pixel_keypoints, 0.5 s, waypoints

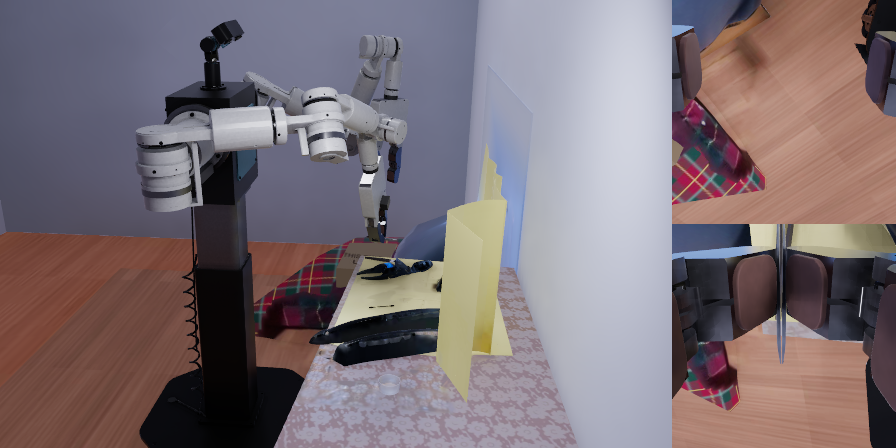R 139 46 2126, 14 73 67, -29 68 -68, 15. L 156 -146 2291, -8 95 31, -71 16 -68, 102. Camera 866, 0 -94 -34

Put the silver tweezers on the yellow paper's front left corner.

R539479506544515505541523508 L549386500
